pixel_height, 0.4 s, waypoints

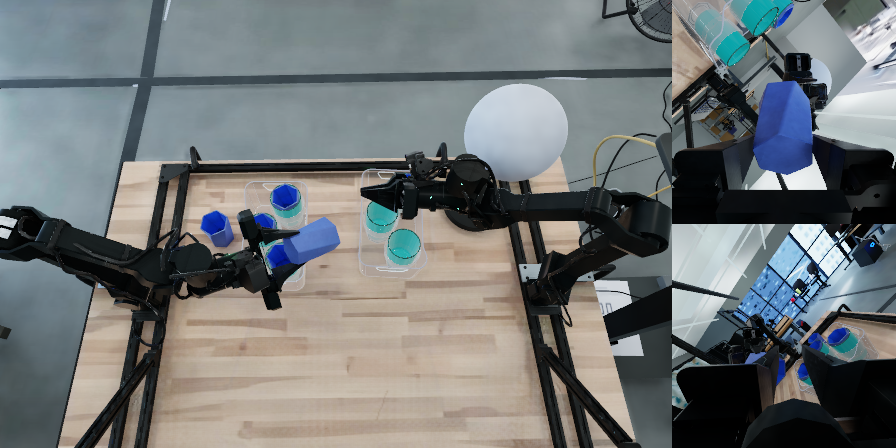R 55 736 422, -100 -1 5, 3 76 65, 25. L -77 747 310, 93 7 37, -22 -69 69, 55. Camera 1018, -1 90 43, 100 1 0

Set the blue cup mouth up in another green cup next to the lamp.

R357196302493488521501 L292228287515500477459
